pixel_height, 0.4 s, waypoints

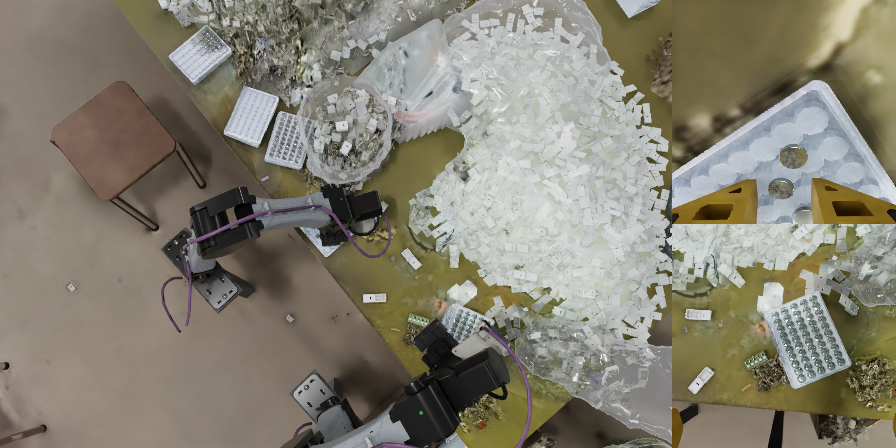R 224 1036 -33, 36 86 36, 69 1 -72, 93. L -5 1340 241, -1 100 1, 11 1 -99, 20. Camera 1357, 0 98 19, 100 0 0

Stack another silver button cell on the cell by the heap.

R460350321 L333229016500499500495
